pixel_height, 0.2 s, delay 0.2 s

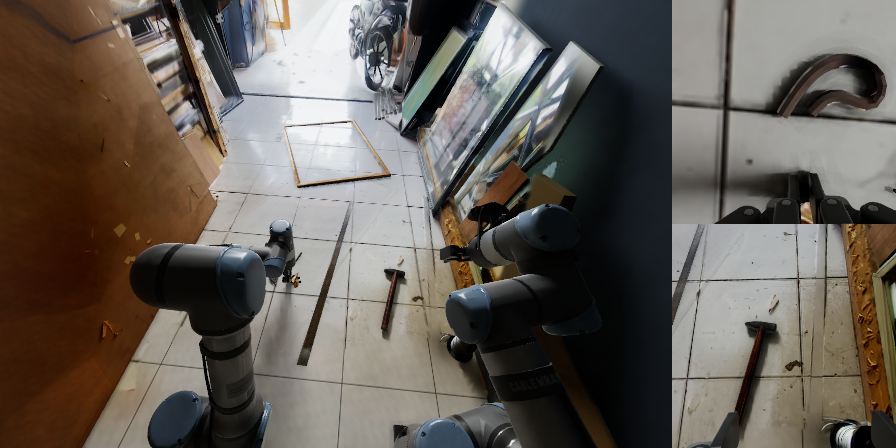R 353 562 429, 4 89 45, 100 1 -9, 88. L -165 971 626, 0 100 0, -2 0 100, 11. Camera 986, 2 71 70, 100 -3 0

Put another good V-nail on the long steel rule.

L290278036500500500489
